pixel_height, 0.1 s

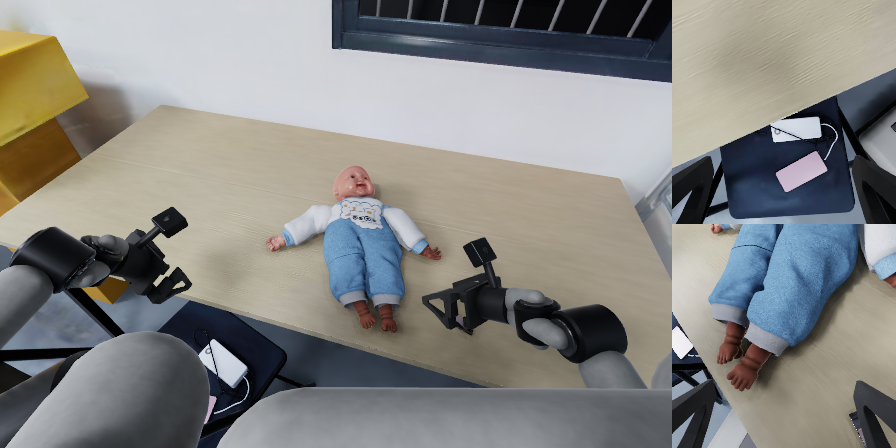R 210 554 354, -55 61 57, 82 26 51, 89. L -317 526 386, 23 87 43, 75 12 -65, 89. Base. Camera 691, 0 71 70, 100 0 0

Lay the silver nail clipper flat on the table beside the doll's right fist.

R443294137500500500501 L172271165 B510500500
